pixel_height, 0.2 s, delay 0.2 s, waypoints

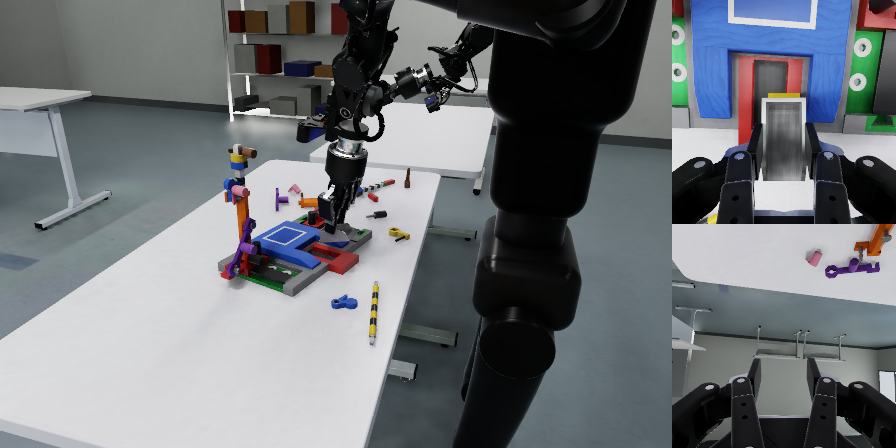R 66 236 1332, -88 46 11, -10 5 -99, 44. L -2 388 892, -15 98 15, 49 -6 87, 34. Camera 470, 0 40 92, 100 0 0

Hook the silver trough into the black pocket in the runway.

R360107235500500500502 L324227076499504507466
